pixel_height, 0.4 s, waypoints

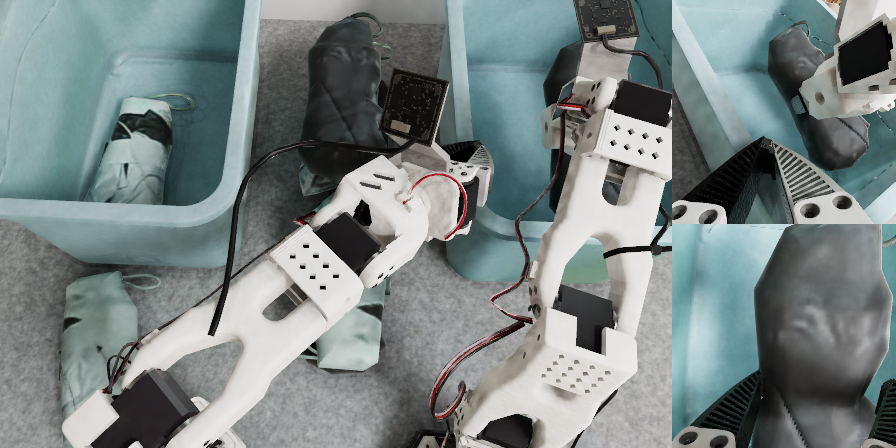R 222 431 275, 15 88 44, 99 -16 0, 63. L 122 371 216, 67 38 63, 74 -40 -54, 0. Camera 563, 1 92 40, 100 -1 0

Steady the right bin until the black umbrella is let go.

R580134131498500501477 L489163186500500500500
